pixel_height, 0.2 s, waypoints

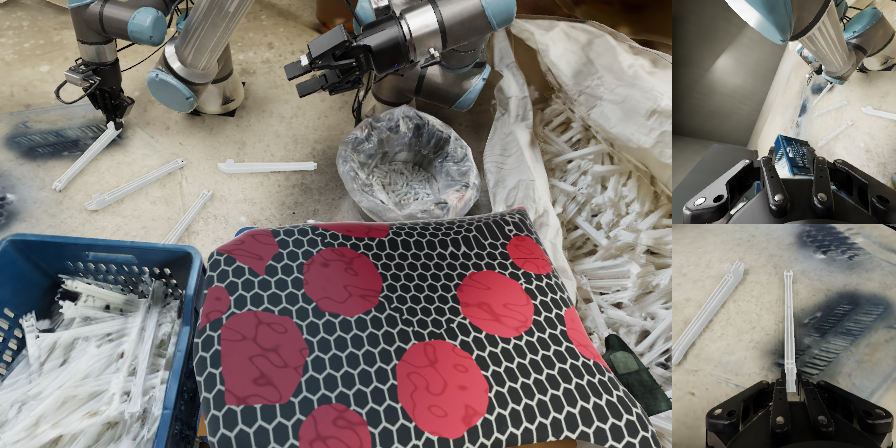R -514 818 816, -10 97 -22, -92 0 40, 17. L -34 441 544, -92 35 -19, 26 88 39, 53. Camera 842, 5 84 54, 100 -6 0

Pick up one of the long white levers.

R114121035500500500483 L298081401500500500499
